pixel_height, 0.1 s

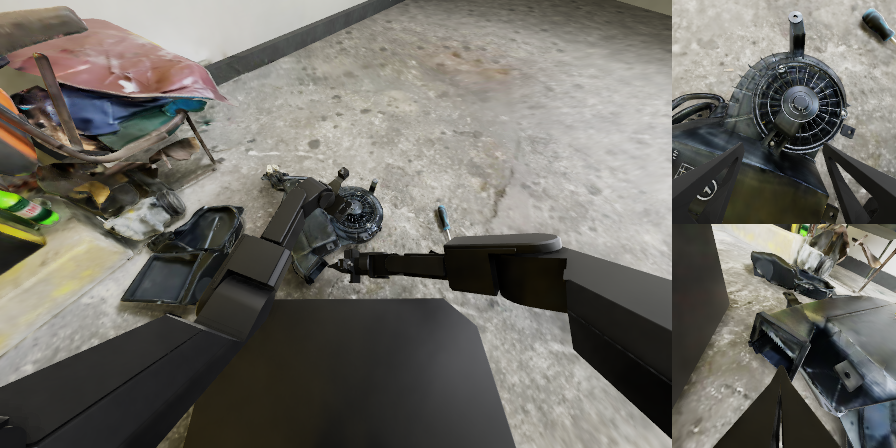R -15 641 207, -89 44 12, 2 -24 97, 0. L 1 560 403, 34 86 39, 74 1 -67, 91. Base. Camera 751, 0 87 50, 100 0 0

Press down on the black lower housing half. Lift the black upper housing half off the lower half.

R331267107500500500500 L338204189499502502501 B500500500
